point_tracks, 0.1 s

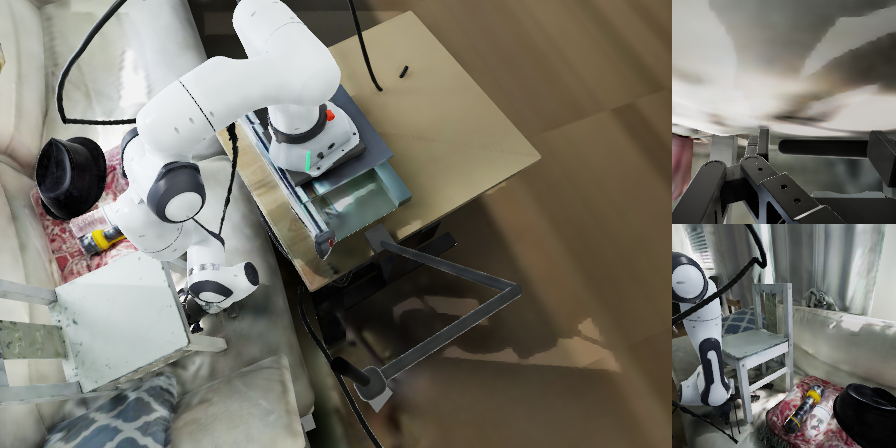R -486 288 1378, -76 45 46, 37 89 -26, 70. Camera 1358, 0 -39 -92
0: (197.8, 306.0, 1.323)
1: (168.2, 306.7, 1.390)
2: (176.8, 335.4, 1.367)

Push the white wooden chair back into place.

0: (197.7, 306.3, 1.320)
1: (167.8, 307.3, 1.386)
2: (176.4, 335.9, 1.363)
